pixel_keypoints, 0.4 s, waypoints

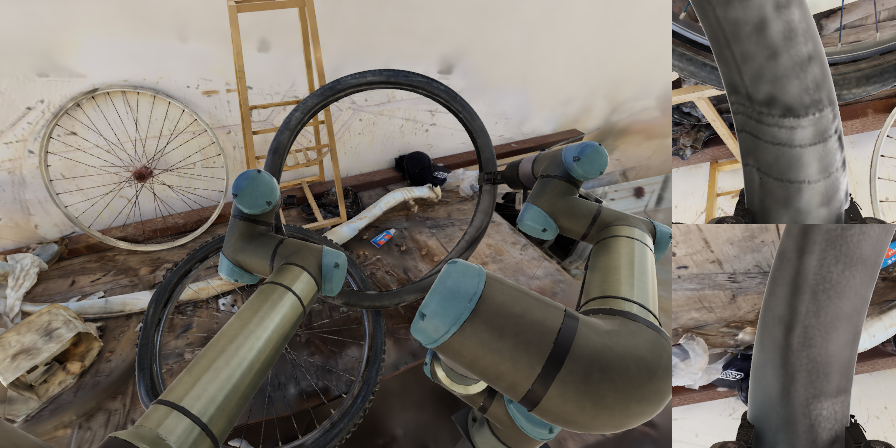R 435 -123 911, -13 -1 99, -99 3 -13, 44. L -173 -55 834, -13 0 99, -99 1 -13, 44. Camera 908, -4 -74 -67

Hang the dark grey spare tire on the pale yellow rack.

R632382475610381470602381474 L369437441373429445384428441
